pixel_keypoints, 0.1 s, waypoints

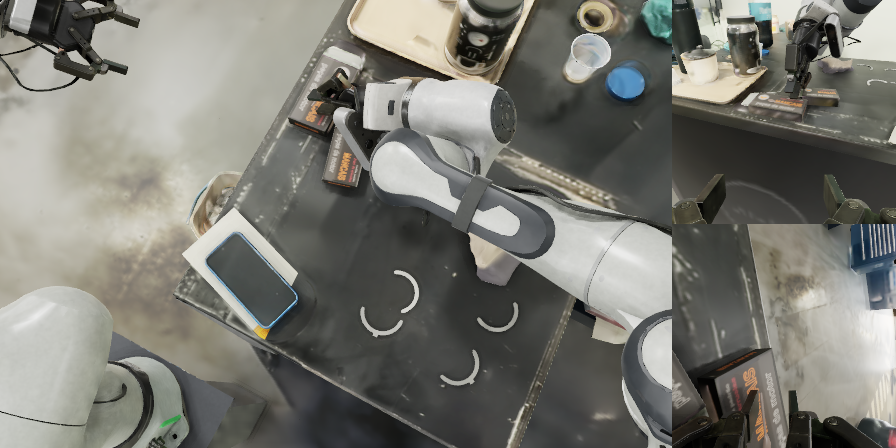R -27 -206 1043, -71 -20 68, -45 -61 -65, 28. L -329 -286 994, 90 23 38, -13 96 -26, 82. Camera 1009, 0 -26 -97

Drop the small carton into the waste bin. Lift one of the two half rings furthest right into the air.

R555340424522366449506323460 L222199493295282497308196500
